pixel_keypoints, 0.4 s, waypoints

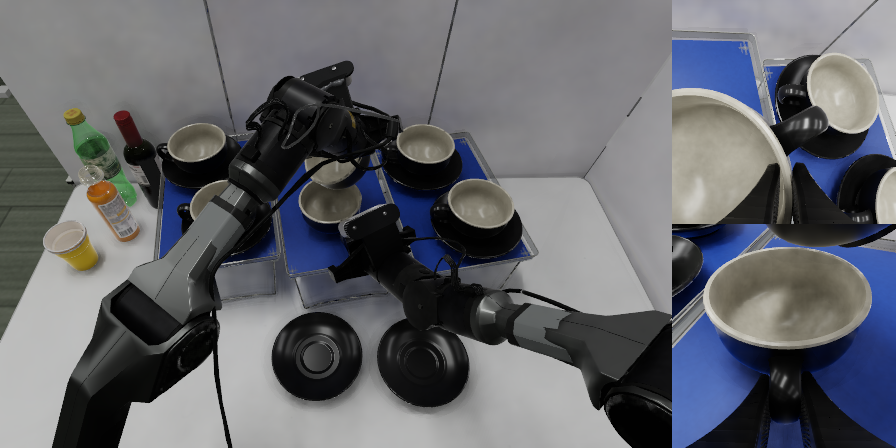R 25 19 699, -45 -35 82, 86 -42 30, 15. L 42 -120 651, 34 -1 94, 92 -19 -34, 7. Camera 732, 0 -61 -79

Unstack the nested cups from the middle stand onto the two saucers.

R558555475510511481521503475 L498350484534370487522374484
